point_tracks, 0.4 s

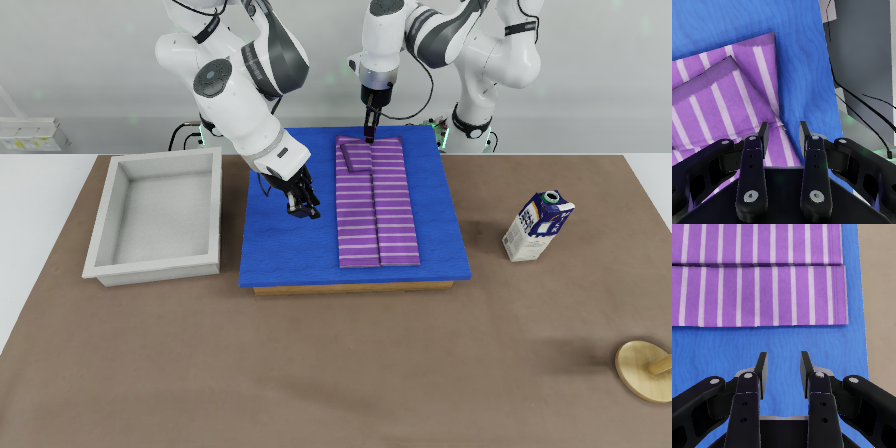R -47 -34 862, 41 53 74, 2 81 -59, 32. L 94 -240 1098, -2 58 81, 23 -79 57, 36. Camera 882, 1 -58 -81
0: (285.4, 172.3, 0.773)
1: (313.9, 198.5, 0.877)
2: (313.6, 217.8, 0.847)
10: (375.7, 97.0, 1.001)
11: (373.0, 127.6, 1.114)
12: (369.2, 141.4, 1.082)

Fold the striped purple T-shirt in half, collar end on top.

0: (285.3, 172.3, 0.773)
1: (313.9, 198.4, 0.877)
2: (313.6, 217.9, 0.846)
10: (373.4, 99.3, 1.002)
11: (371.3, 129.6, 1.115)
12: (367.4, 143.4, 1.084)
